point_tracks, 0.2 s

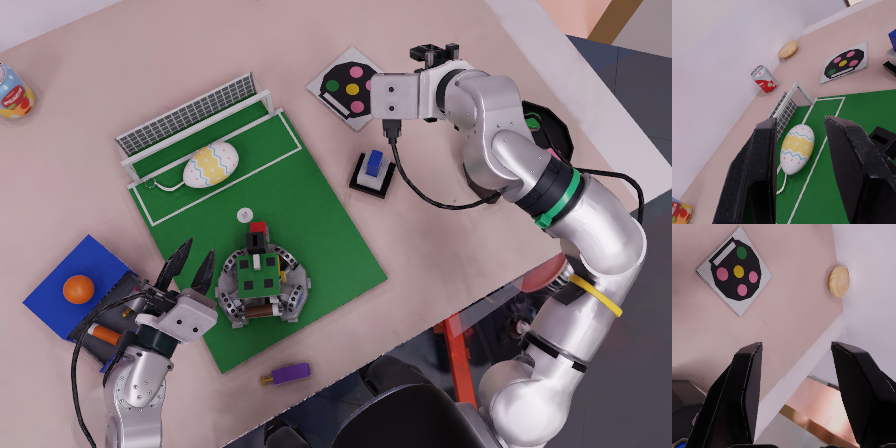R 99 -191 740, -30 -43 85, -7 -88 -47, 41. L -172 35 740, 33 -86 39, 75 49 45, 27. Camera 915, 0 -32 -95
0: (461.6, 94.4, 0.638)
1: (415.2, 95.0, 0.754)
2: (415.1, 46.3, 0.726)
10: (155.7, 342.5, 0.693)
11: (214.2, 260.9, 0.751)
12: (182.3, 243.4, 0.730)

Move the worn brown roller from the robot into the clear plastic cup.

0: (450.6, 109.4, 0.649)
1: (403.9, 121.1, 0.767)
2: (403.6, 72.3, 0.746)
10: (161.1, 345.9, 0.701)
11: (225.4, 272.6, 0.767)
12: (196.7, 251.2, 0.744)
